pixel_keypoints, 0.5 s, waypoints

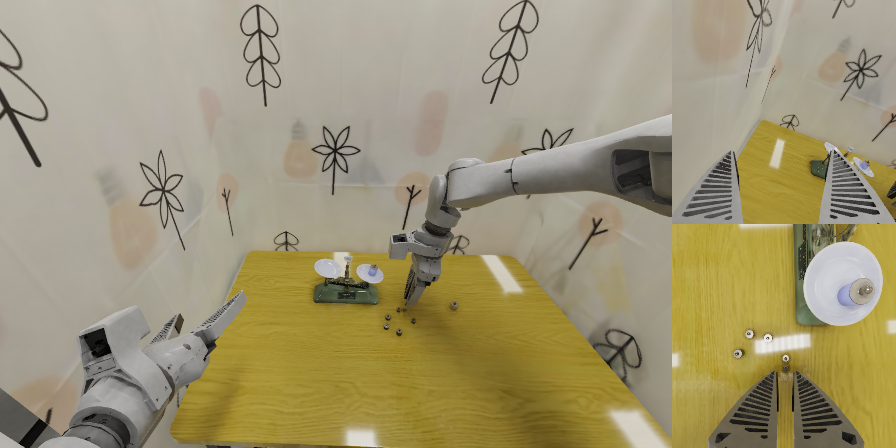R 205 211 763, -12 83 54, 7 -54 84, 20. L -233 157 502, 0 -22 98, 94 -34 -8, 119. Base. Camera 643, 0 -84 -54

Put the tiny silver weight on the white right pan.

R585566504573620508572607499 L337692500408609500343643499 B500500500
